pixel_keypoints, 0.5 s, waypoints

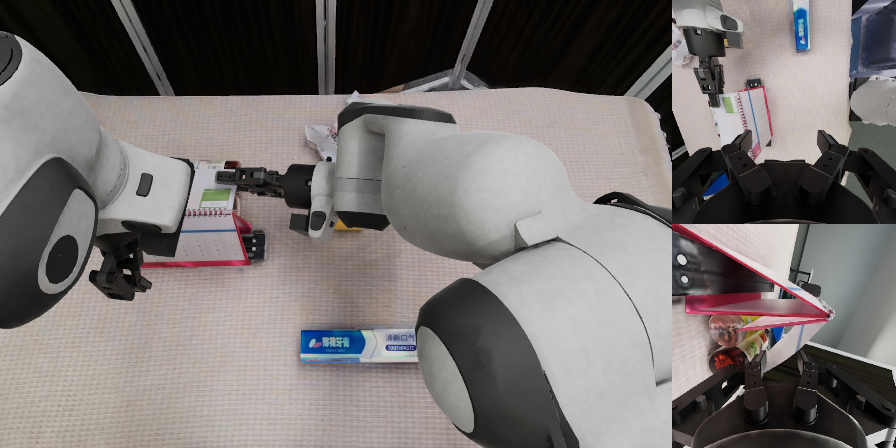R -180 -74 813, -97 -9 23, -22 -15 -97, 43. L -224 29 571, -2 37 93, -11 92 -37, 85. Camera 853, 1 -36 -93

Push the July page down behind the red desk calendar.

R479446497422450514402425481
